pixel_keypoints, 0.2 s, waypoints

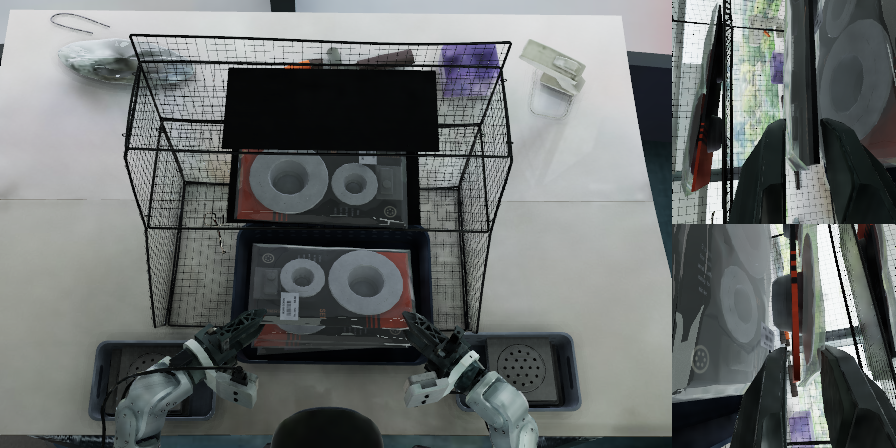R 105 143 1031, -70 -61 37, 11 -60 -79, 19. L -109 136 1009, 74 -48 46, -10 60 79, 19. Camera 1147, 1 -39 -92

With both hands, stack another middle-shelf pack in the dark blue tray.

R632730507569652501571641516 L357713507426648500427638515
